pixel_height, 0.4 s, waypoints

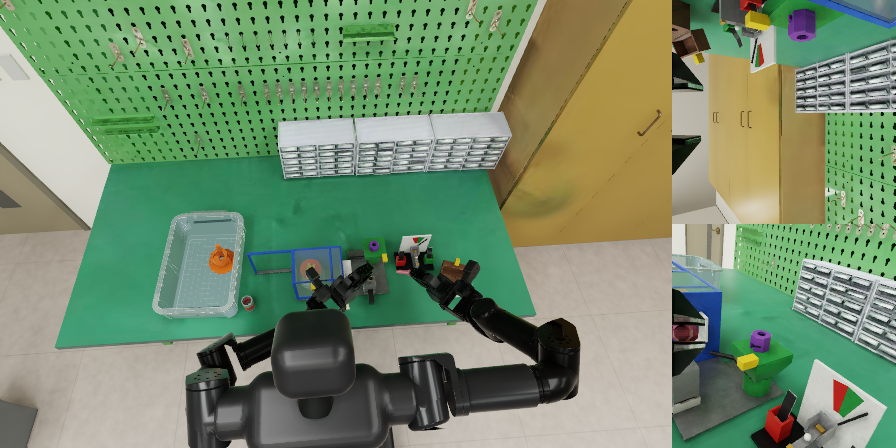R 257 1211 554, -61 40 68, 44 89 -13, 12. L 96 1195 561, 75 1 66, 0 -100 1, 34. Camera 1425, -1 85 53, 100 1 0

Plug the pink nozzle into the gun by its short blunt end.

R391277230516502552488 L368270230500500500501
